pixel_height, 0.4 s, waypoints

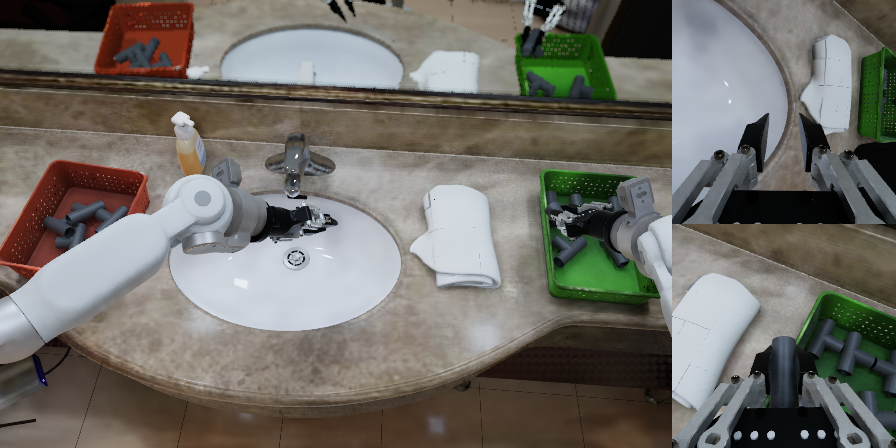R 406 877 616, -23 68 69, 93 -4 36, 23. L -15 860 571, 60 69 40, 75 -66 0, 29. Camera 1001, 0 83 56, 100 0 0

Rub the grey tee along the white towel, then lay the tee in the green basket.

R591230123491494502493 L255220146517501521513
